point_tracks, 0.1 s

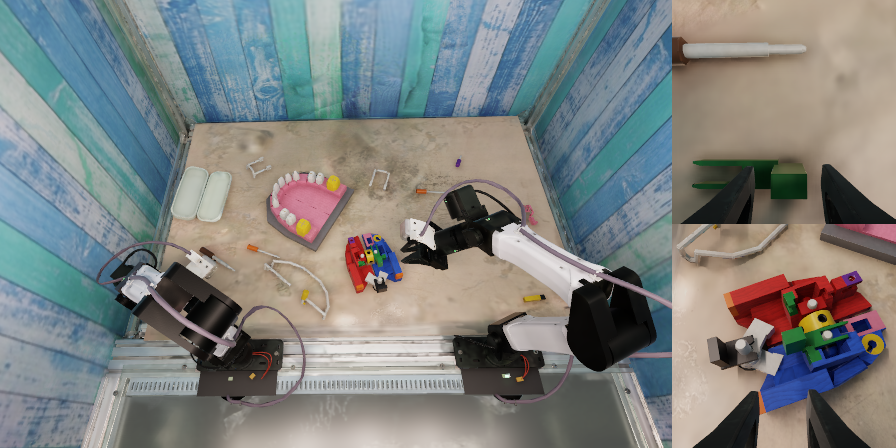R 169 75 894, -70 32 63, 6 -86 51, 25. L -328 166 947, 30 7 95, 83 48 -29, 37. Camera 924, -2 -50 -86
0: (451.1, 240.2, 0.817)
1: (406.5, 263.6, 0.882)
2: (405.9, 246.6, 0.905)
10: (173.8, 294.5, 0.833)
11: (215.5, 295.2, 0.939)
12: (199.3, 283.4, 0.956)

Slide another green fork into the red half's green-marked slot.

10: (173.7, 294.3, 0.833)
11: (214.1, 294.5, 0.940)
12: (200.8, 284.6, 0.954)
